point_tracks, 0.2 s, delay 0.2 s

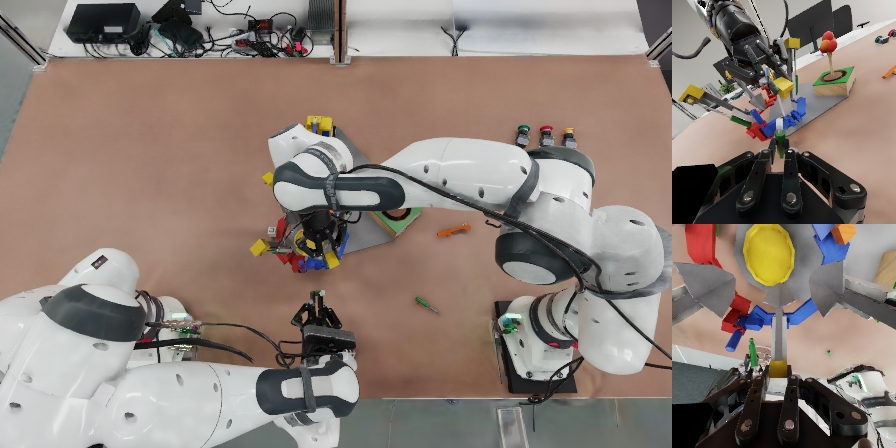R -13 87 902, 27 80 53, 89 -41 18, 26. L -51 198 930, -5 -72 69, 92 24 32, 14. Camera 1058, 0 -34 -94
0: (317.2, 220.3, 0.838)
1: (322.9, 261.7, 0.897)
2: (338.9, 254.0, 0.906)
10: (317.3, 341.2, 0.847)
11: (322.6, 299.3, 0.935)
12: (310.7, 297.1, 0.924)

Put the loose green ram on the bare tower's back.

0: (317.2, 219.8, 0.838)
1: (327.2, 259.0, 0.901)
2: (334.1, 255.6, 0.904)
10: (317.3, 341.3, 0.847)
11: (320.2, 298.9, 0.933)
12: (313.2, 297.6, 0.927)
